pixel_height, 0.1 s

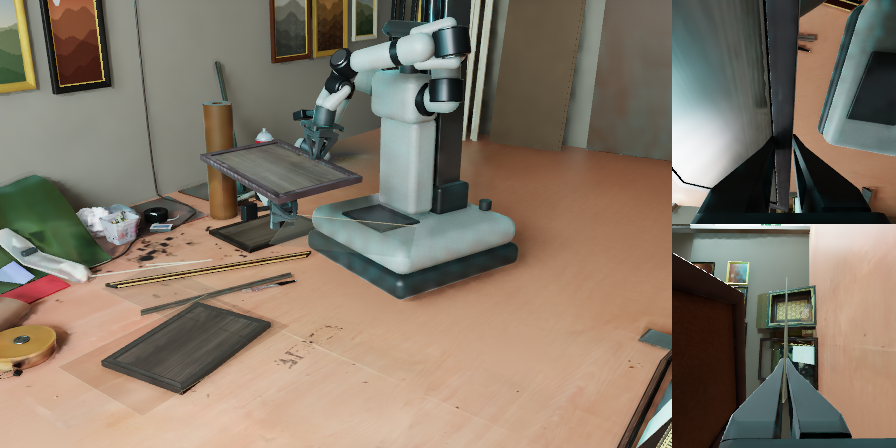R -111 557 1565, 35 -3 -93, -1 100 -4, 3. L -50 436 1713, -19 98 -2, 75 16 64, 20. Camera 883, 0 34 94, 100 0 0

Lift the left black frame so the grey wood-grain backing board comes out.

R293218330500499501497 L317157447500500500480
